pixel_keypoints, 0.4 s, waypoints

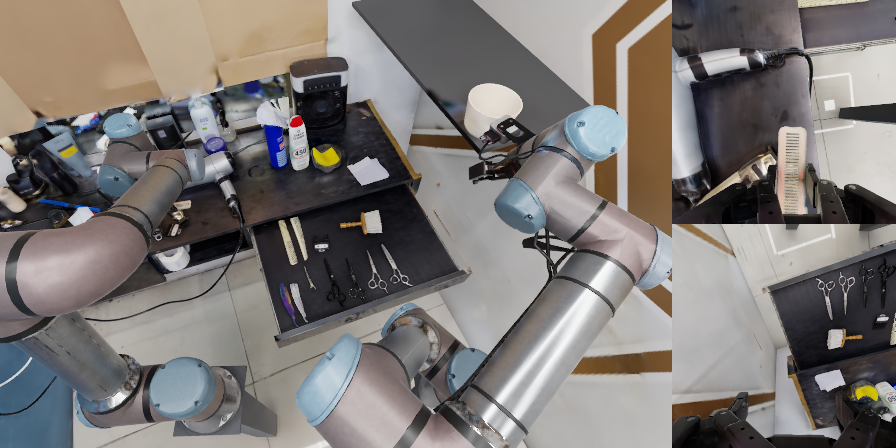R 350 -101 812, -3 8 100, -100 1 -3, 87. L -495 -58 1106, 0 55 83, 20 82 -54, 32. Camera 1035, 1 -54 -84

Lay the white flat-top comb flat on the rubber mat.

R686413500681432500632432500 L264414522287457530284451511
